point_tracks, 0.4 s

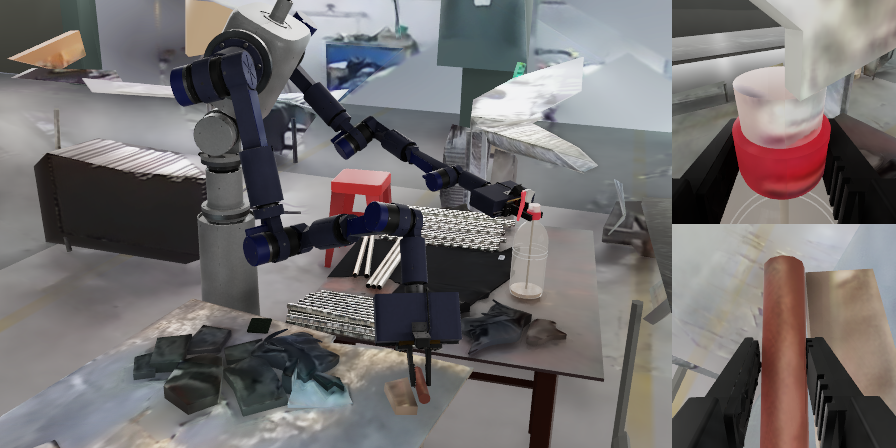R 147 269 1335, 3 97 -26, -100 2 -5, 19. L 490 -22 1912, 56 41 -72, -82 20 -53, 31. Base. Camera 850, 0 -94 -34
0: (416.4, 310.1, 1.366)
1: (431.8, 378.4, 1.336)
2: (409.2, 379.1, 1.334)
10: (498.3, 196.7, 1.998)
11: (525.7, 217.0, 1.898)
12: (539.8, 213.0, 1.926)
base: (0.000, 0.000, 0.000)

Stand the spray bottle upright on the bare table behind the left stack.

0: (416.5, 310.1, 1.366)
1: (426.3, 378.6, 1.335)
2: (414.9, 379.0, 1.334)
10: (499.0, 187.1, 1.987)
11: (530.9, 205.9, 1.895)
12: (536.4, 204.5, 1.906)
